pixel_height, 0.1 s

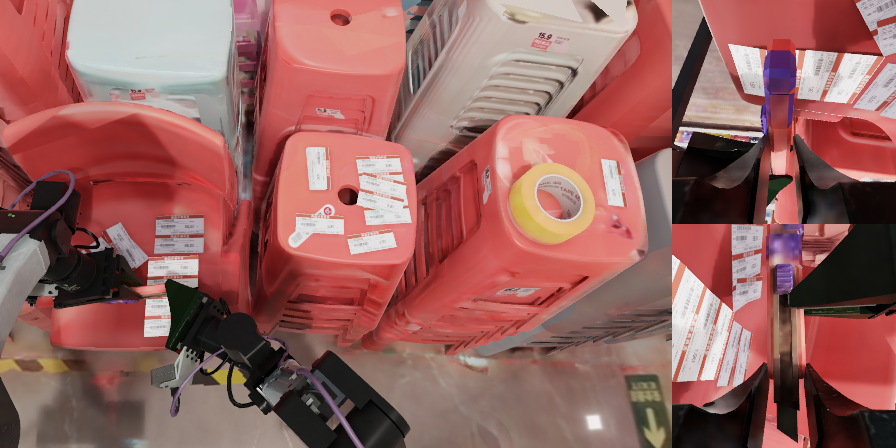R -132 875 202, -87 26 42, -25 -97 7, 29. L -200 876 200, 29 95 -9, -10 12 99, 18. Camera 975, 15 92 36, 99 -17 0

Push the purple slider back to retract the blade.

R175291100500500500471 L124293082501503504499
